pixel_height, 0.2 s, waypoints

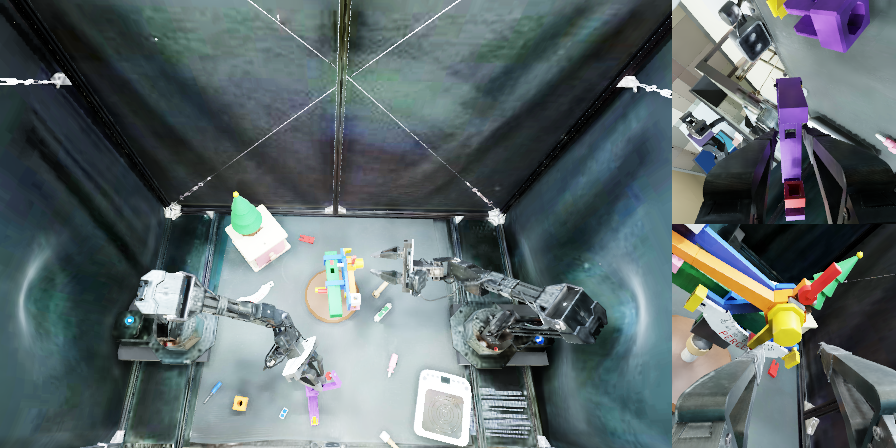R 130 1018 369, -98 15 9, -4 -70 71, 42. L -16 1139 61, 49 52 -70, 32 64 70, 17. Camera 1256, 2 90 44, 100 -2 0

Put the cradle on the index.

R374264235499501500501 L321384116500500500483
